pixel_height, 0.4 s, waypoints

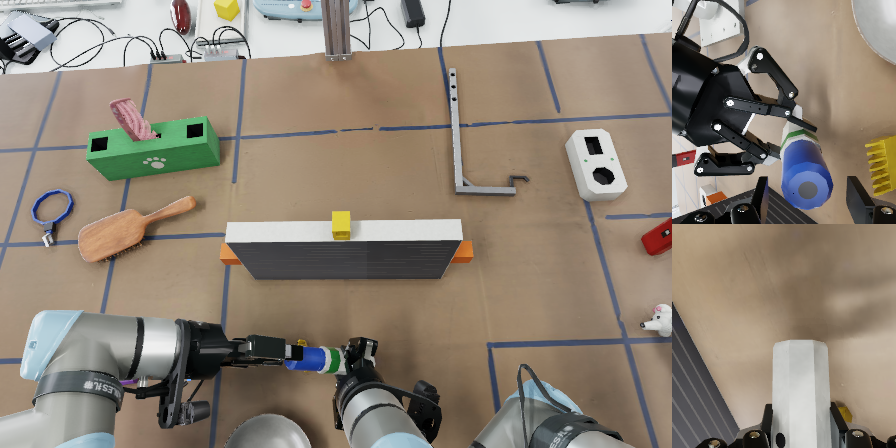R -29 734 80, -24 86 46, -30 38 -87, 39. L -113 670 83, 77 64 2, -64 77 -1, 57. Camera 813, -5 91 41, 100 6 0

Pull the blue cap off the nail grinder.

R345363079500500500461 L298358130500500500459
